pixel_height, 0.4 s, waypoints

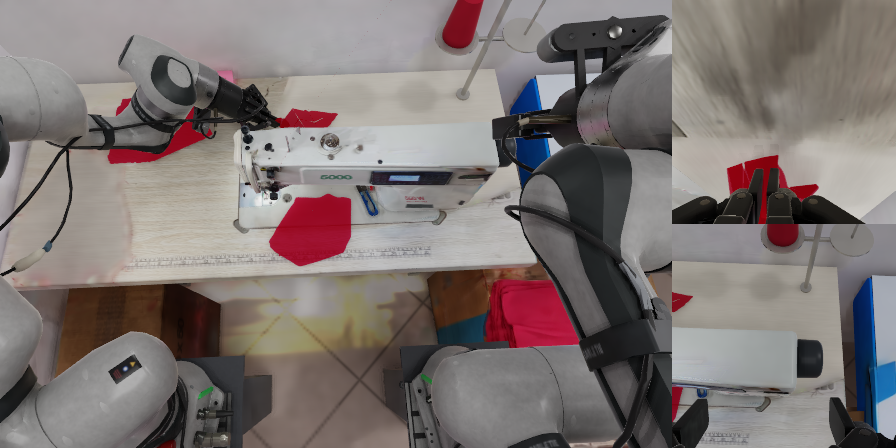R 285 497 322, -1 88 48, 100 -4 8, 89. L -147 862 571, 70 71 3, 2 -5 100, 9. Camera 896, 1 94 33, 100 -1 0

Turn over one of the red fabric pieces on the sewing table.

L265123032501502479492
